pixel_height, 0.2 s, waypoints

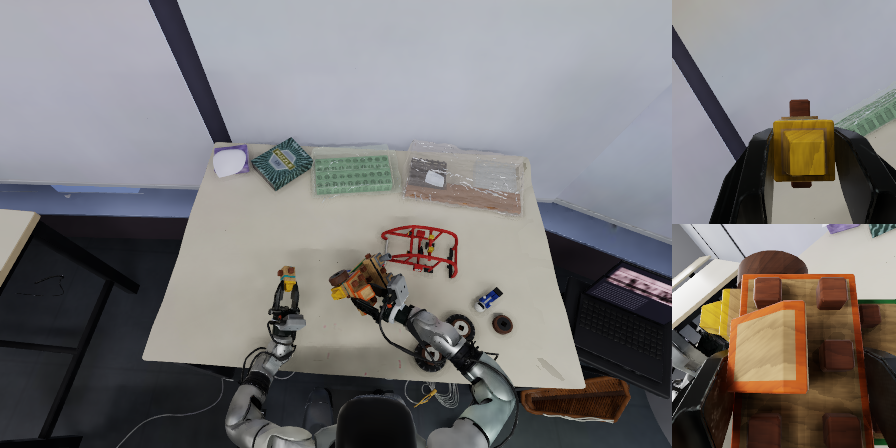R 60 858 267, -84 17 52, 53 50 69, 63. L -127 881 299, 14 -40 91, 86 50 8, 30. Camera 1021, 0 88 48, 100 0 0

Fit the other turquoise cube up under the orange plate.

R360293168501499502486 L295289137506521532488
